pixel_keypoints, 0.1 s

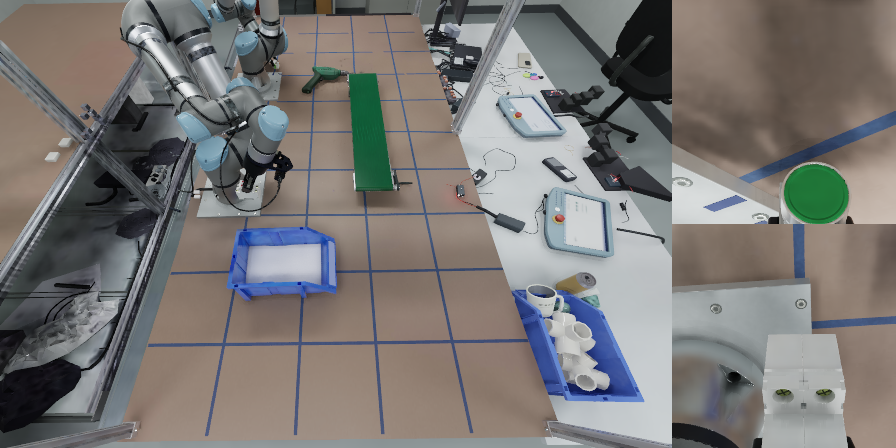R -309 -133 923, -49 41 77, -5 87 -50, 37. L -354 -934 1551, 53 74 42, 62 -68 39, 30. Camera 914, -1 -50 -87

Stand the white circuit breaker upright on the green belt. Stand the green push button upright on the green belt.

R420412500412439490410445510 L425213477440244473437246481
